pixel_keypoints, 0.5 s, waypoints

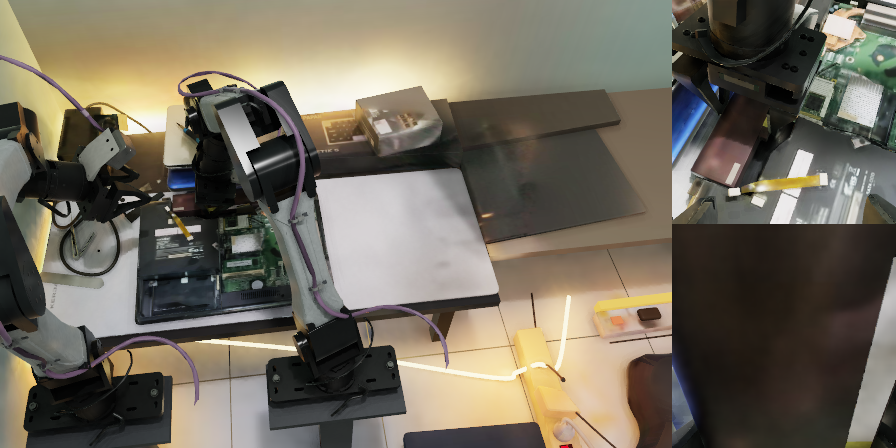R -232 -44 1168, -26 58 77, 14 82 -56, 53. L -315 -58 995, 69 4 72, 50 70 -52, 50. Camera 952, 0 -59 -81

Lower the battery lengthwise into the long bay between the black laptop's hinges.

R383400501375439504376493496 L226436500310470498295423501
